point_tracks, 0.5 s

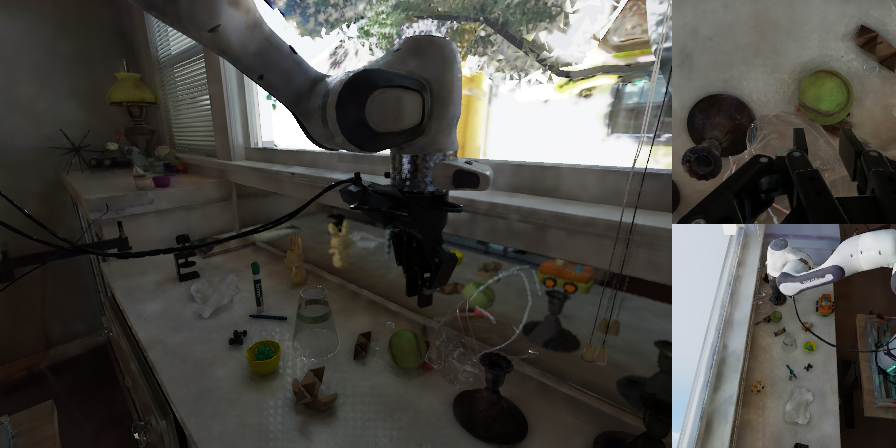R 128 108 504, 7 95 31, -34 -27 90, 30. Camera 396, -2 -96 -28
0: (420.1, 219.6, 0.467)
1: (428.8, 301.8, 0.481)
2: (410.4, 286.8, 0.526)

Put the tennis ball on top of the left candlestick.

0: (396.2, 237.1, 0.494)
1: (417.8, 324.2, 0.481)
2: (387.1, 291.1, 0.580)
